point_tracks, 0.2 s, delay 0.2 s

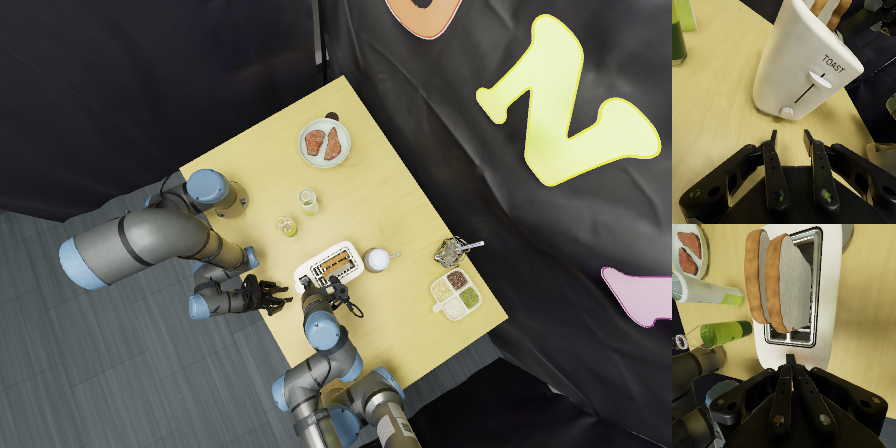R -84 199 962, -17 -15 97, 47 85 22, 0. L -177 258 1077, 82 1 58, 43 65 -62, 42. Camera 1158, 0 -15 -99
0: (314.2, 299.5, 0.846)
1: (308.9, 282.2, 0.960)
2: (312.0, 287.3, 0.965)
10: (255.6, 299.0, 1.007)
11: (290.4, 301.5, 1.057)
12: (284.8, 287.9, 1.096)

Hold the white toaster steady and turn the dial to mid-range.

0: (314.1, 299.3, 0.847)
1: (308.9, 282.1, 0.961)
2: (311.9, 287.1, 0.966)
10: (260.9, 296.5, 1.016)
11: (295.1, 299.1, 1.066)
12: (289.4, 285.7, 1.104)
